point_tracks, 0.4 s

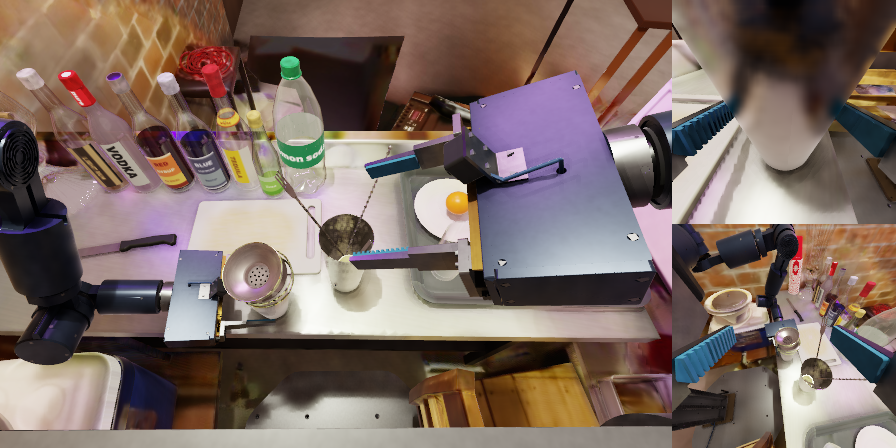R 34 -12 281, -86 14 49, 17 -83 53, 91. L -125 132 592, 97 5 26, 10 84 -53, 92. Base. Head 0 57. Camera 618, -1 -54 -84
0: (533.9, 183.3, 0.222)
1: (367.6, 268.0, 0.252)
2: (380.8, 164.0, 0.310)
10: (198.5, 296.2, 0.561)
11: (267.8, 326.2, 0.562)
12: (268.7, 267.9, 0.622)
base: (0.000, 0.000, 0.000)
head: (0.000, 1.001)

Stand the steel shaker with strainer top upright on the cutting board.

0: (533.9, 183.1, 0.222)
1: (367.3, 268.0, 0.251)
2: (380.7, 163.5, 0.310)
10: (200.4, 296.3, 0.561)
11: (269.8, 326.1, 0.562)
12: (270.3, 268.0, 0.622)
head: (-0.001, 0.999)
